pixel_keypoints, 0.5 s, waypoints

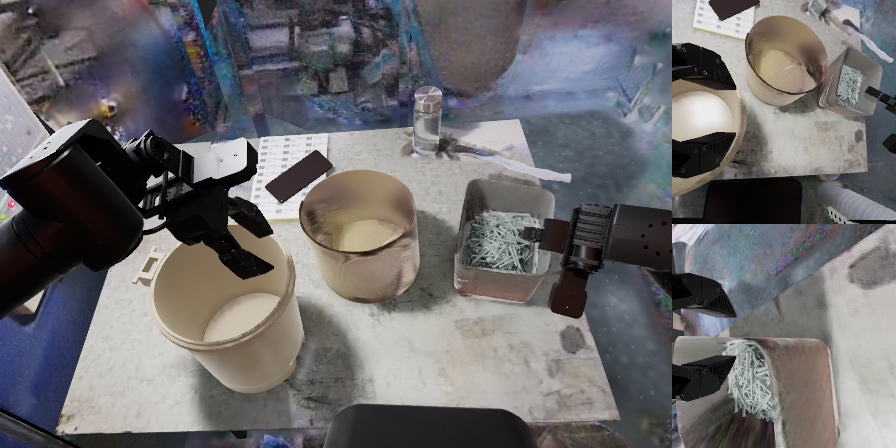R 421 30 977, 22 3 98, -95 -22 22, 49. L -110 40 752, 46 41 79, 8 86 -50, 55. Camera 939, -10 -61 -79

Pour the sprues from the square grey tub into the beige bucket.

R726522500717524506706521495 L377489500428574498428505502
